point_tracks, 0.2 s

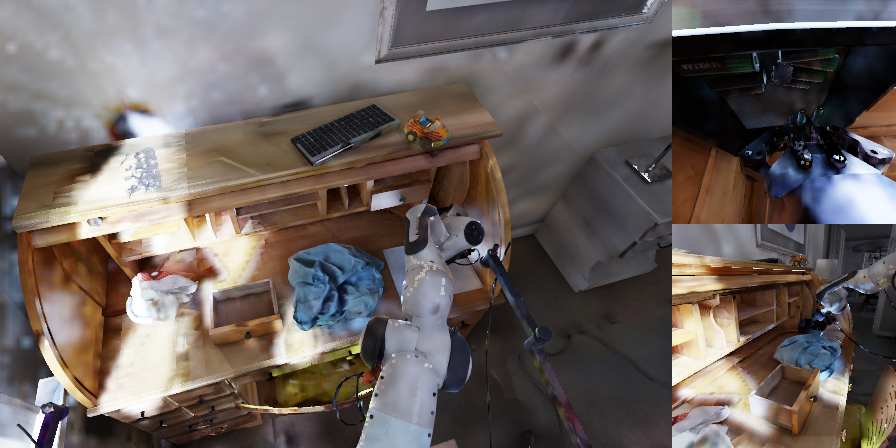R 297 16 1369, -22 -2 98, -96 17 -21, 18. Camera 1334, 1 -60 -80
0: (436.1, 229.7, 1.252)
1: (425.1, 227.5, 1.373)
2: (415.2, 229.4, 1.365)

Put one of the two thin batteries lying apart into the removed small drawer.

0: (436.1, 231.6, 1.248)
1: (425.9, 229.5, 1.369)
2: (415.9, 231.6, 1.362)
